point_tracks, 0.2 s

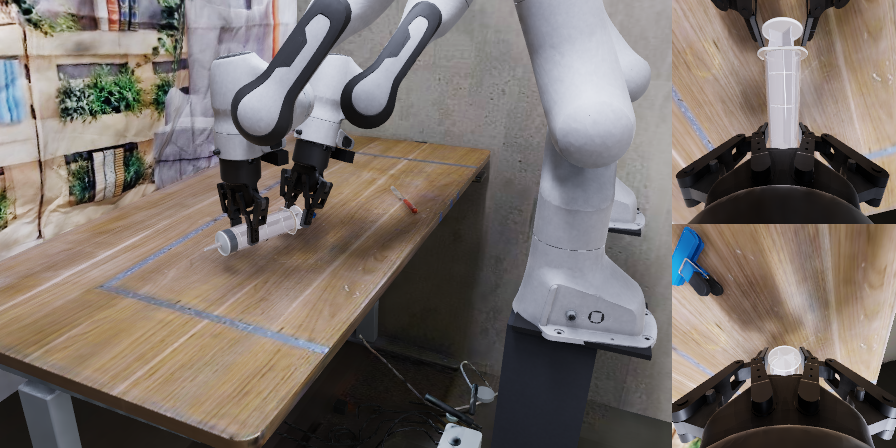R -80 -17 1200, -23 96 14, 69 27 -67, 46. L -176 16 1114, 0 92 39, 69 28 -67, 44. Camera 522, 0 -92 -39
0: (310.6, 159.2, 1.183)
1: (287.3, 211.8, 1.222)
2: (307.9, 220.0, 1.178)
10: (240.9, 172.5, 1.067)
11: (254.6, 237.1, 1.092)
12: (235.1, 227.4, 1.135)

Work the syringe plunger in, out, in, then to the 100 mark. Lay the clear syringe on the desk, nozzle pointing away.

0: (306.4, 159.7, 1.176)
1: (289.0, 214.9, 1.203)
2: (297.2, 218.3, 1.185)
10: (240.7, 172.6, 1.067)
11: (248.2, 234.1, 1.105)
12: (240.8, 230.4, 1.121)
